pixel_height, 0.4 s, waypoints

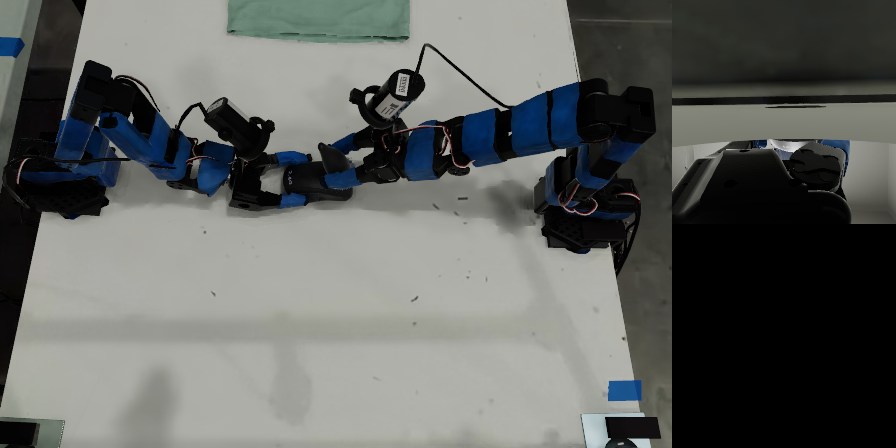R 15 582 291, -87 48 12, 15 3 99, 35. L -32 638 282, 94 33 -8, 9 -2 100, 49. Camera 657, 2 94 34, 100 -3 0

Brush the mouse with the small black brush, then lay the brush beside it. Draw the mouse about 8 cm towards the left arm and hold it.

R303162074501497506484 L300187020500500500485
